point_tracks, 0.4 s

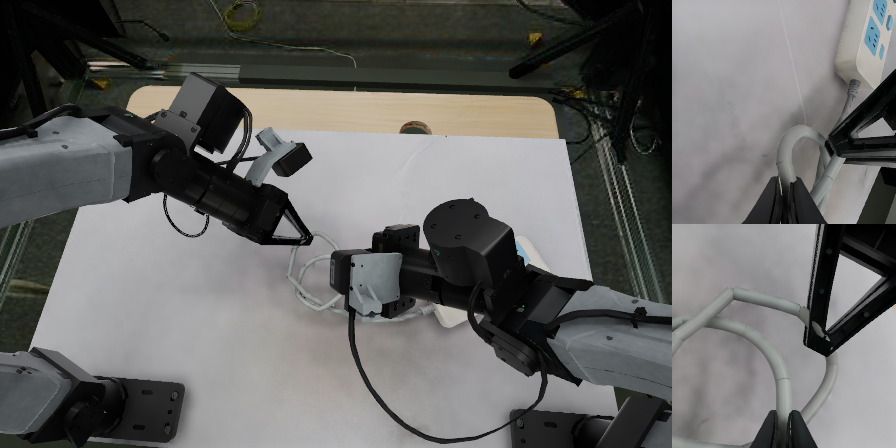R 12 45 500, -78 -11 61, 3 -99 -14, 6. L -46 16 509, 74 43 53, 52 14 -84, 6. Camera 558, -3 -38 -93
0: (431.2, 276.1, 0.426)
1: (344.8, 268.1, 0.502)
2: (345.4, 248.7, 0.498)
10: (220.6, 193.5, 0.446)
11: (306.0, 237.5, 0.498)
12: (297.3, 234.2, 0.520)

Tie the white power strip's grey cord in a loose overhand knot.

0: (431.3, 269.9, 0.419)
1: (348.6, 252.9, 0.501)
2: (351.3, 237.9, 0.499)
10: (218.1, 197.1, 0.452)
11: (293.8, 254.4, 0.501)
12: (287.6, 251.4, 0.518)
